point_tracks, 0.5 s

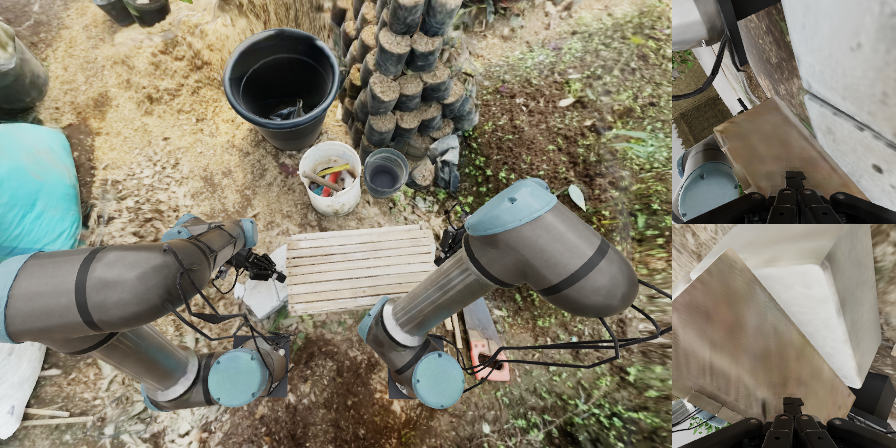R 297 110 961, -75 65 12, 65 69 32, 0. L -158 157 966, 86 49 12, 6 -33 94, 0. Camera 1096, 0 -29 -96
0: (471.5, 235.0, 0.947)
1: (436.5, 259.6, 0.958)
2: (440.4, 264.2, 0.964)
10: (244.9, 258.1, 0.952)
11: (282.5, 276.3, 0.975)
12: (281.0, 279.6, 0.956)

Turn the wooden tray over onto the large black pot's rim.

0: (468.6, 235.7, 0.947)
1: (433.8, 260.4, 0.958)
2: (437.6, 264.9, 0.965)
10: (248.7, 258.7, 0.950)
11: (286.3, 276.8, 0.974)
12: (284.9, 280.2, 0.955)
